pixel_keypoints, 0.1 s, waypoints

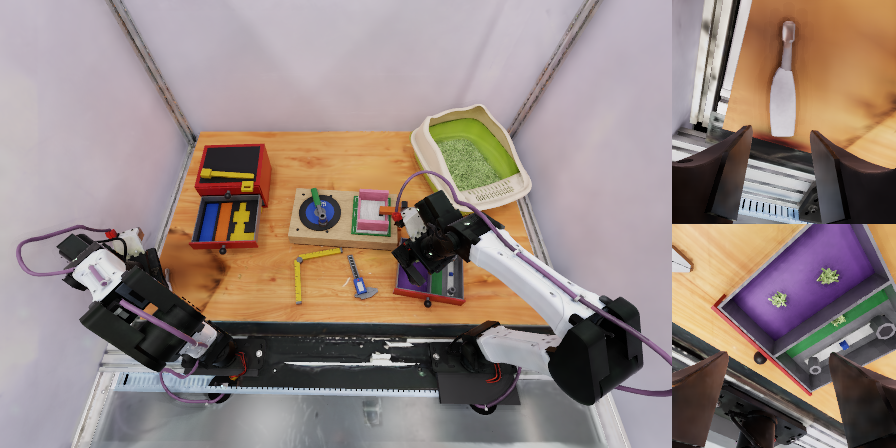R 222 110 800, -19 29 94, 77 -56 32, 86. L -469 164 818, -8 17 98, 95 -30 13, 52. Camera 854, -2 -50 -86

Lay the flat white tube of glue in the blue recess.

R627542466582555490623536467 L294595501336588501303602500
